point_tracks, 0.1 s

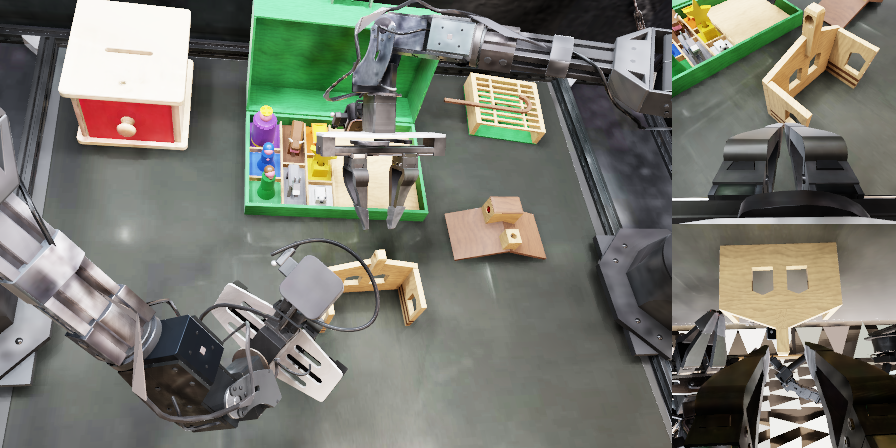R 50 -4 688, -3 98 21, 97 -2 24, 27. L -31 103 675, 35 -23 91, 78 60 -15, 0. Camera 700, 19 -47 -86
0: (382.4, 119.4, 0.663)
1: (359.1, 220.8, 0.682)
2: (396.2, 219.9, 0.694)
10: (262.0, 355.8, 0.566)
11: (316.3, 316.6, 0.673)
12: (303.2, 306.1, 0.676)

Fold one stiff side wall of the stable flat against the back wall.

0: (383.0, 125.6, 0.656)
1: (359.8, 228.0, 0.675)
2: (397.1, 226.9, 0.687)
10: (262.0, 355.7, 0.566)
11: (316.3, 316.7, 0.673)
12: (303.2, 306.1, 0.676)
